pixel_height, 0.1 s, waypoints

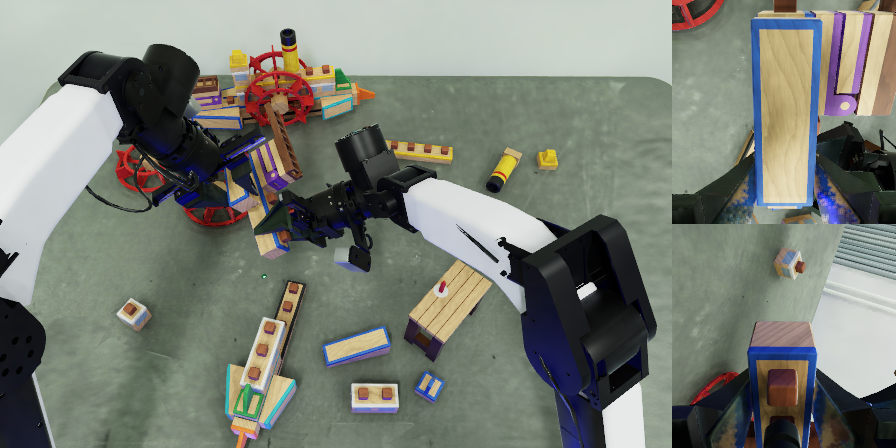R -97 585 392, -89 45 -8, -41 -87 -27, 31. L -128 537 421, 43 89 13, 86 -45 24, 31. Camera 715, 0 82 57, 100 0 0

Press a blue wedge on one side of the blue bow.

R268233131501499501469 L242196178499500500469
